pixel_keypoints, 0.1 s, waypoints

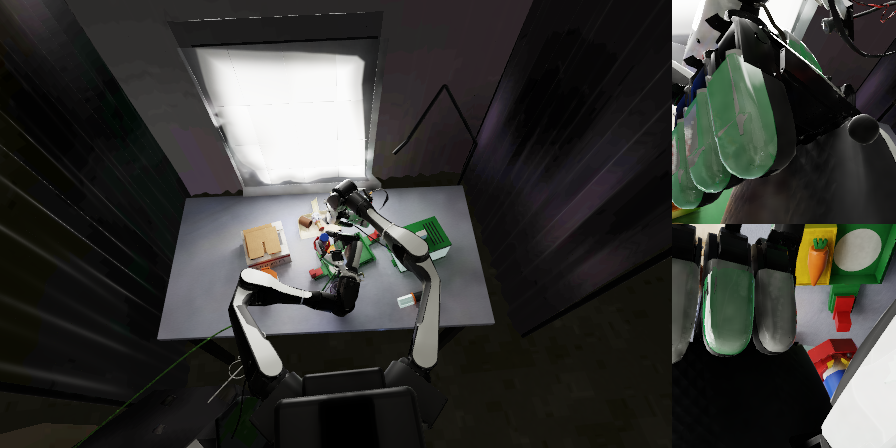R 79 -1 1309, 45 83 32, 60 -2 -80, 70, tips 46 119 72, 47 24 77, 23 73 8, 36 71 -7, 49 71 -22. L -42 48 1202, -73 -37 58, 62 -72 32, 29, tips 28 -100 76, 27 -42 79, 18 -73 13, 35 -70 1, 50 -70 -13. Camera 1280, -2 -51 -86

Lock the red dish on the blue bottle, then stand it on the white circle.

R507458500513500504531499497t500500500i500501500l500500500 L517543504492520503489526510t500499500
